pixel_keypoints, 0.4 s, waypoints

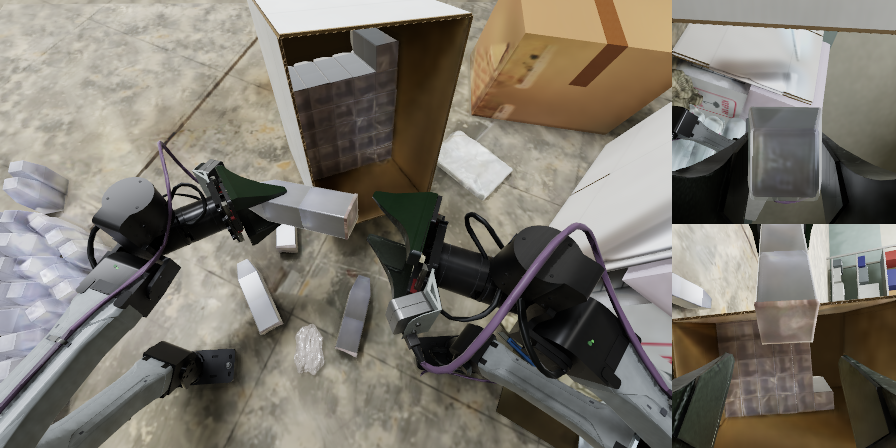R 60 -1 402, -91 -29 28, -1 -67 -74, 86. L -89 -34 441, 86 -41 30, -6 -67 -74, 49. Camera 728, 3 -37 -93

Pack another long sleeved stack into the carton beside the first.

R626539499537534502545457493 L393503491468458522470475449
